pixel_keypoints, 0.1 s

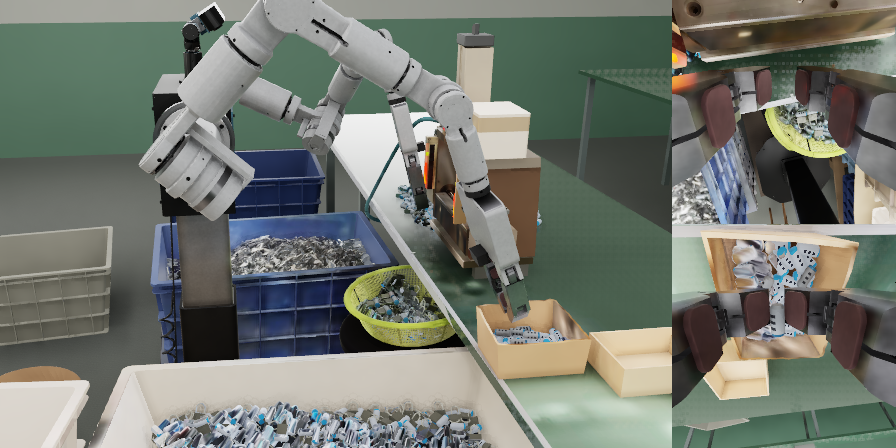R 352 176 1458, 34 83 45, -15 -42 89, 17. L 234 -52 2009, 25 95 20, -5 22 -97, 37. Camera 769, 0 -94 -34

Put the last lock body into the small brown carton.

R660586506677666506670650506 L575408500586474500585468500
